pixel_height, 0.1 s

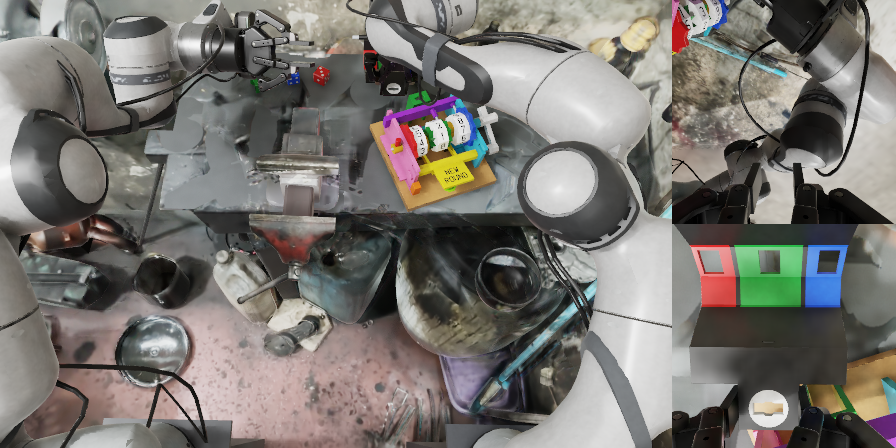R 130 835 679, 0 100 -4, 100 0 1, 49. L -48 632 586, 95 -19 -23, 1 -75 67, 30. Camera 922, 1 92 39, 100 -1 0

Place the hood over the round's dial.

R393087089500500500460 L306054291500500500499
